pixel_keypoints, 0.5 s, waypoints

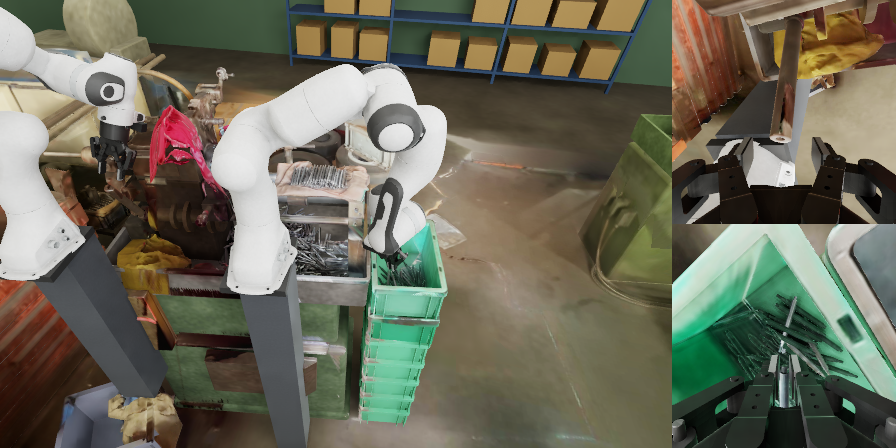R 193 142 1324, 18 74 64, -76 -30 57, 9. L -672 -156 1148, -30 88 38, 94 35 -6, 50. Camera 1117, 1 -76 -65

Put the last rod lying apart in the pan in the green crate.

R552525501561565499551559503 L279365499288428500267417500
